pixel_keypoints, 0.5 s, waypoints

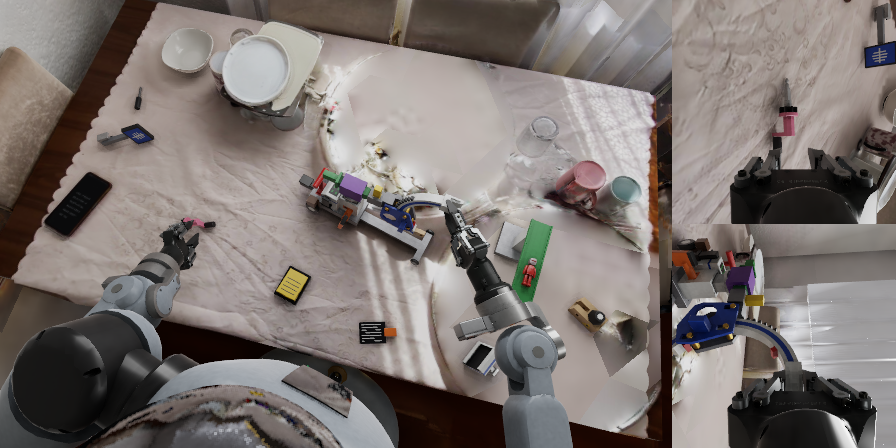R 216 -32 842, -35 -86 36, 3 -40 -92, 20. L -326 11 994, 4 -42 90, -21 -89 -41, 33. Camera 1011, 0 -35 -94

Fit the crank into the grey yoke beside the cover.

R639558500609480494612471506 L334543510348495512355521508
